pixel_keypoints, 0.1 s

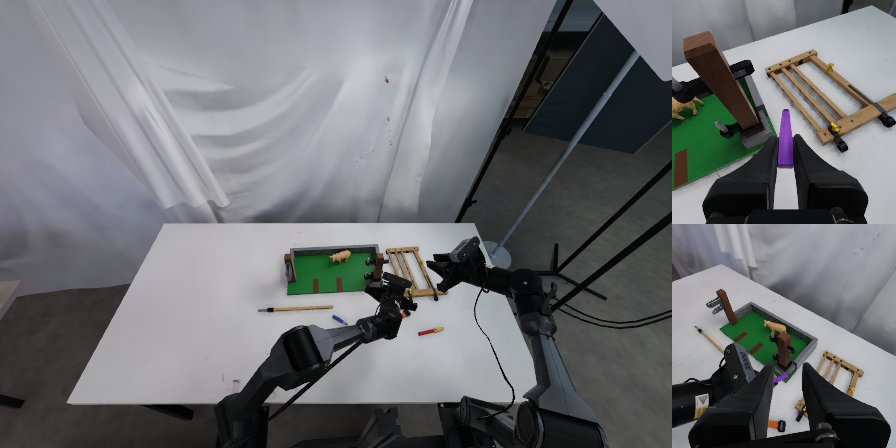R 268 101 767, -58 -15 80, 73 -51 44, 24. L 184 213 939, 22 -19 96, 93 33 -14, 13. Camera 967, -1 -66 -75

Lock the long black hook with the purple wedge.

R642574500592563498604548502 L559621473557592479551591475
